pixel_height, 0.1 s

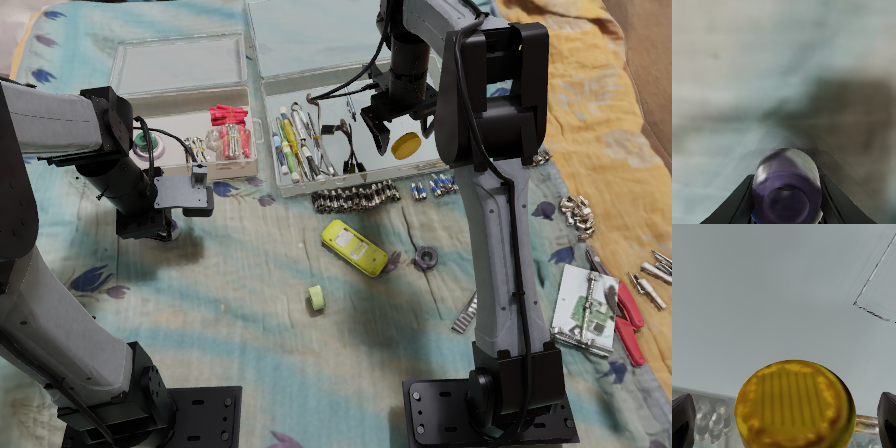R 129 588 513, 7 98 -17, 90 1 43, 90. L -263 604 340, 8 99 6, 21 5 -98, 30. Camera 638, 1 87 50, 100 -2 0

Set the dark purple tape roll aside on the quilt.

R404140047500499500499 L165227033500500500470
